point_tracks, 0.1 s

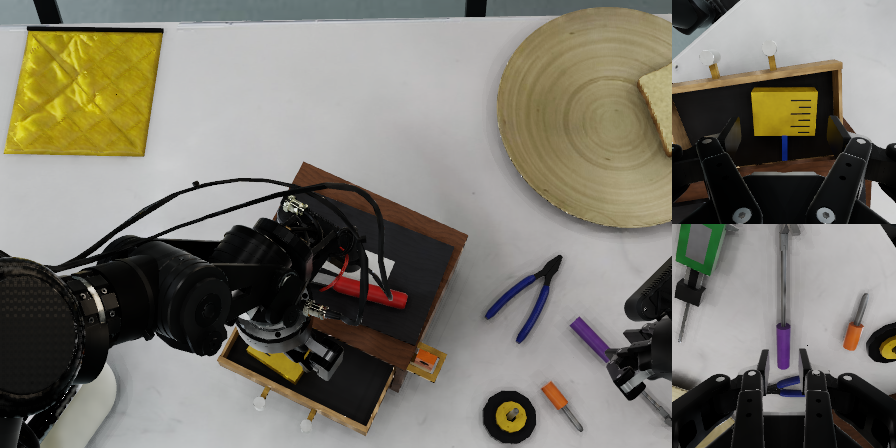R 322 138 1127, -22 12 97, -74 63 -25, 29. L -59 126 1070, -1 34 94, -83 -53 18, 75. Camera 1175, 0 -33 -94
0: (685.6, 347.3, 1.011)
1: (640.0, 333.3, 1.133)
2: (610.6, 362.2, 1.121)
10: (274.3, 314.4, 0.957)
11: (243.6, 318.6, 1.079)
12: (317.1, 368.1, 1.061)

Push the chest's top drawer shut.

0: (685.6, 347.5, 1.011)
1: (640.3, 333.1, 1.133)
2: (610.2, 362.7, 1.121)
10: (274.3, 314.6, 0.957)
11: (244.8, 319.4, 1.078)
12: (315.8, 367.2, 1.062)
